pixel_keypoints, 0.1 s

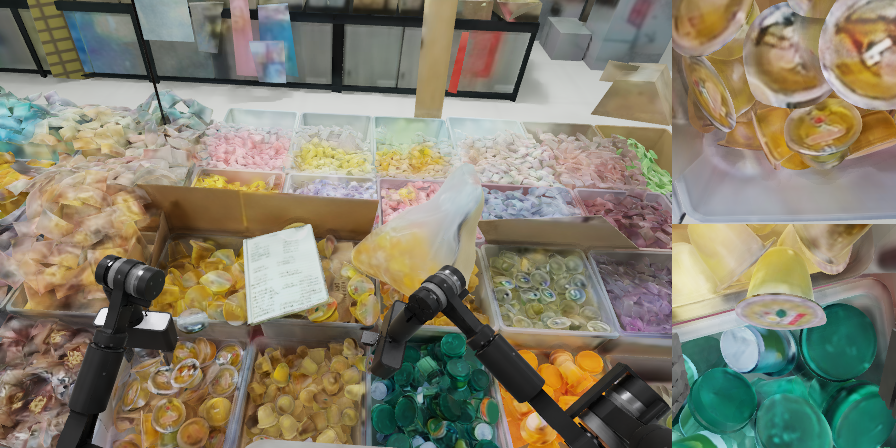R 95 299 1029, -21 55 81, 29 -76 59, 64. L -406 289 983, -4 73 68, 100 8 -3, 80. Camera 1006, 3 -73 -68

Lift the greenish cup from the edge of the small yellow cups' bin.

R558668500537719502546672498
